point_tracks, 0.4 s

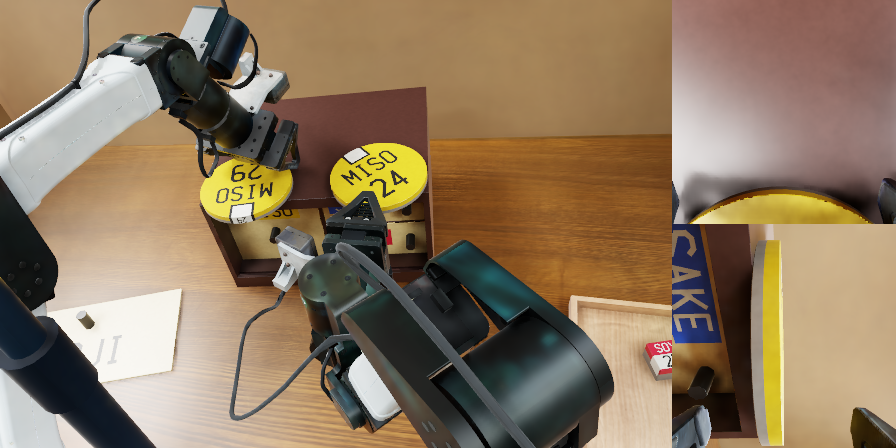R 42 -9 711, 21 -73 65, -15 -68 -72, 59. L -98 -97 822, 37 28 89, 87 23 -43, 88. Camera 700, -16 -69 -71
0: (351.0, 296.3, 0.633)
1: (373.3, 237.9, 0.739)
2: (366.7, 193.7, 0.682)
10: (221.0, 117.9, 0.716)
11: (299.1, 162.3, 0.799)
12: (236.9, 148.6, 0.845)

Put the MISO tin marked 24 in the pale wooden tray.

0: (352.7, 284.6, 0.648)
1: (374.2, 229.4, 0.754)
2: (366.9, 185.7, 0.699)
10: (221.0, 117.9, 0.716)
11: (299.2, 162.3, 0.799)
12: (236.7, 148.6, 0.846)
